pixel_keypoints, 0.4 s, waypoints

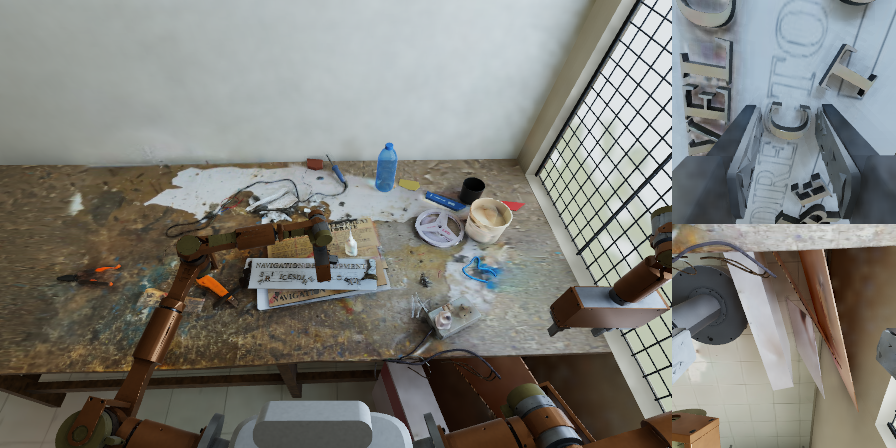R 505 226 730, 0 64 77, 100 1 -1, 84. L -45 165 1175, 4 65 76, 15 74 -65, 22. Camera 1053, -2 -63 -78

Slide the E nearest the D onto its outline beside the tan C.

R771620500 L483538491486576495485564489
